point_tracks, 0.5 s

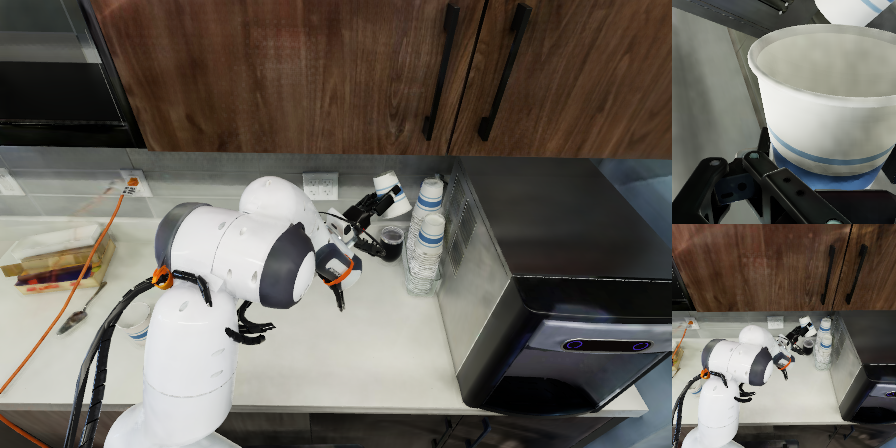R 154 -99 1013, 73 -65 20, -34 -9 94, 74. Camera 1004, 2 -73 -68
0: (360.3, 216.2, 0.988)
1: (399.6, 188.2, 0.969)
2: (383.4, 188.4, 1.056)

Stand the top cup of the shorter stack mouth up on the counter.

0: (334.6, 219.6, 0.982)
1: (368.6, 185.6, 0.967)
2: (358.8, 193.2, 1.057)
